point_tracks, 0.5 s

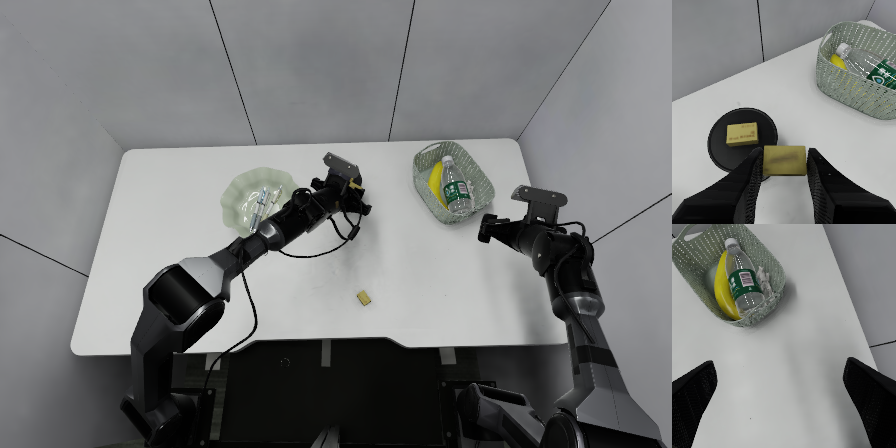R 354 11 739, 14 -15 98, 98 19 -11, 100. L 42 -81 860, 45 -27 85, 84 47 -29, 32. Camera 899, -2 -43 -90
0: (535.2, 240.6, 0.622)
1: (481.5, 223.5, 0.746)
2: (542.6, 235.0, 0.733)
10: (330.2, 200.4, 0.758)
11: (363.3, 194.4, 0.852)
12: (344.4, 184.7, 0.868)

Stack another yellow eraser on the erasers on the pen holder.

0: (535.1, 240.7, 0.622)
1: (481.5, 223.7, 0.746)
2: (542.7, 235.2, 0.733)
10: (328.5, 184.0, 0.768)
11: (356.6, 177.0, 0.868)
12: (338.7, 169.6, 0.879)
